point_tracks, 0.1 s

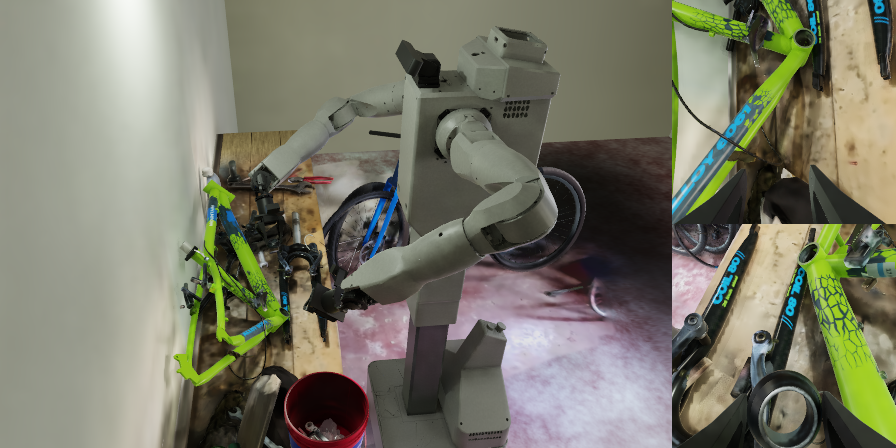R -207 56 1971, 25 95 -19, -93 18 -31, 46. L -62 225 1569, -54 30 79, 81 46 37, 39. Camera 1332, 0 -83 -56
0: (265.8, 206.8, 1.994)
1: (283.3, 239.0, 1.982)
2: (264.2, 242.7, 1.961)
10: (336.9, 300.0, 1.474)
11: (321.6, 313.5, 1.580)
12: (303.4, 304.4, 1.558)

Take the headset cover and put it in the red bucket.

0: (270.0, 209.1, 1.967)
1: (287.4, 241.4, 1.952)
2: (271.7, 244.9, 1.934)
10: (336.5, 296.1, 1.507)
11: (319.7, 306.0, 1.614)
12: (303.4, 294.4, 1.592)
